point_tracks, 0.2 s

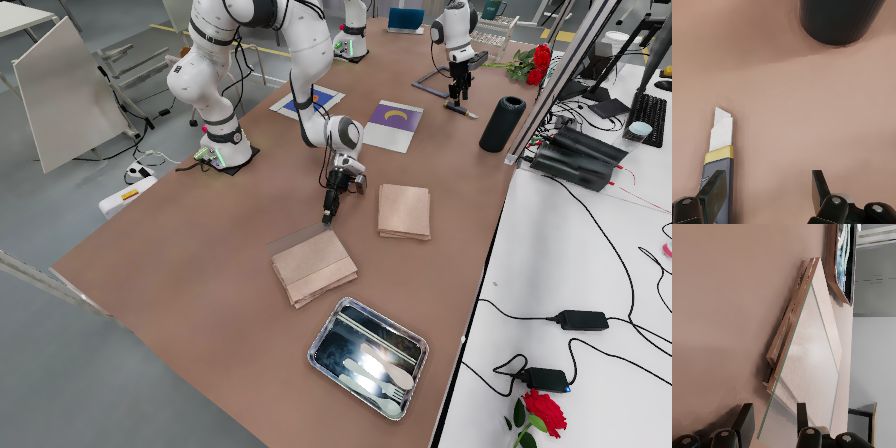R -30 -9 922, -26 94 -20, -11 -24 -97, 35. L 548 -536 1237, 31 76 57, -68 60 -43, 65. Camera 767, -1 -59 -80
0: (336.4, 187.6, 0.947)
1: (327.9, 223.3, 0.949)
2: (325.5, 219.1, 0.895)
10: (459.4, 72.2, 1.169)
11: (456.3, 105.5, 1.219)
12: (465.9, 97.5, 1.255)

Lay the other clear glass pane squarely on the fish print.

0: (334.8, 186.8, 0.942)
1: (326.6, 222.8, 0.946)
2: (323.9, 218.7, 0.892)
10: (459.5, 72.4, 1.169)
11: (456.4, 105.7, 1.219)
12: (466.1, 97.6, 1.255)
